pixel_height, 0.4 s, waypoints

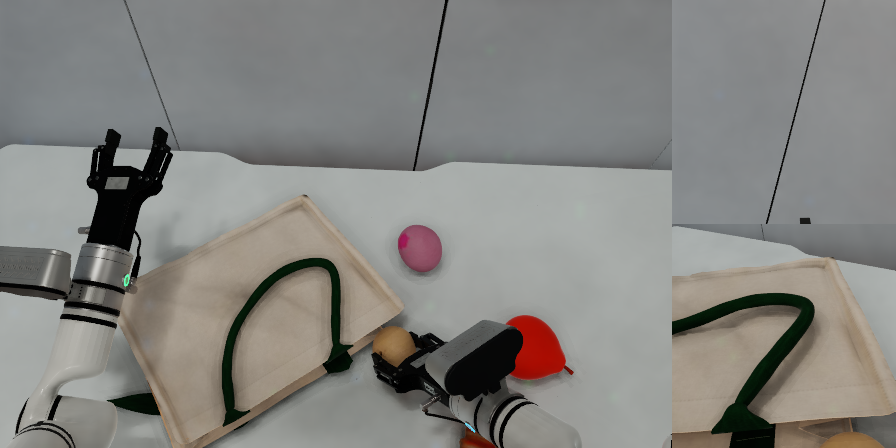R 83 755 256, -46 67 59, 84 12 53, 55. L -240 549 447, 13 -22 97, 94 -27 -19, 63. Camera 792, 0 86 51, 100 0 0

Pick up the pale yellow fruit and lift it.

R406356067499497503460 L174126233477514492500
